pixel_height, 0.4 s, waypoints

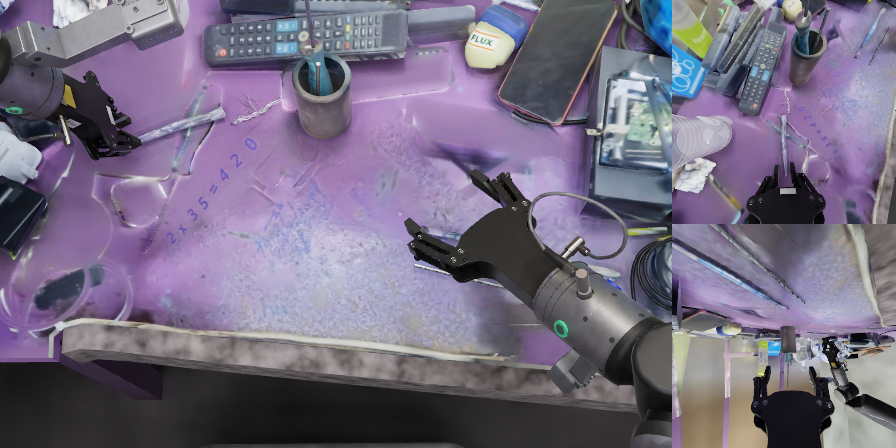R 111 717 243, -53 50 69, -80 0 -60, 69. L -214 817 360, 31 94 12, 35 1 -94, 20. Camera 851, 1 95 30, 100 -1 0

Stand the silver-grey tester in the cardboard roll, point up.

R450207133500500500501 L132137018500500500499
